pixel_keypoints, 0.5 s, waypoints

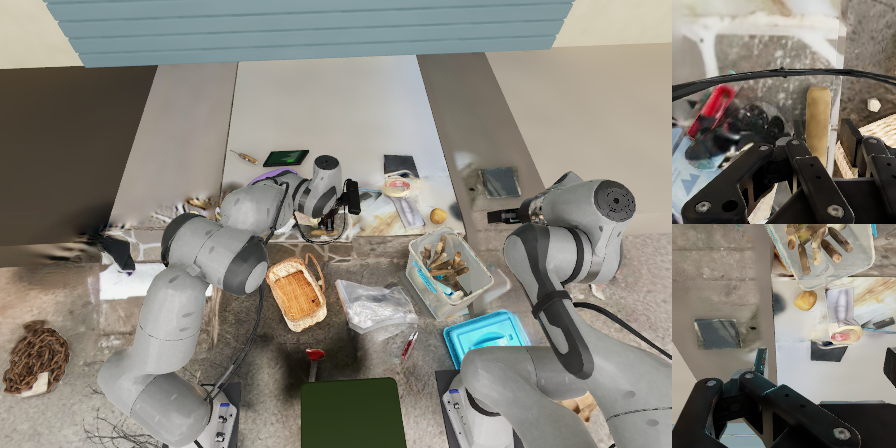R 428 -14 931, -4 7 100, -100 3 -4, 87. L -24 9 1336, 1 54 84, 5 84 -54, 33. Camera 1178, -1 -54 -84

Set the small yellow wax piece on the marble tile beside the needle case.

L464468467462508470467486473
